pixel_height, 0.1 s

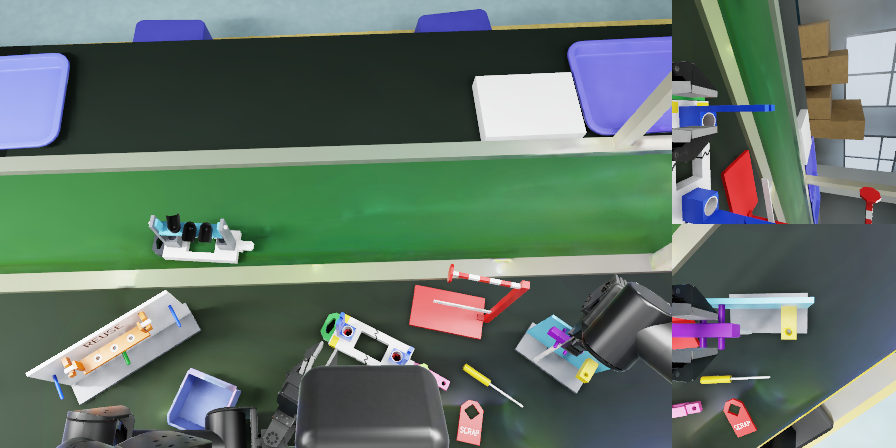R 455 1060 185, -8 99 -11, -61 -14 -78, 27. L -40 1144 176, 47 23 85, 87 0 -49, 28. Camera 1252, -2 92 38, 100 2 0

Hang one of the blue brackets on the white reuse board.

R580336220501500500501 L326353107500500500500
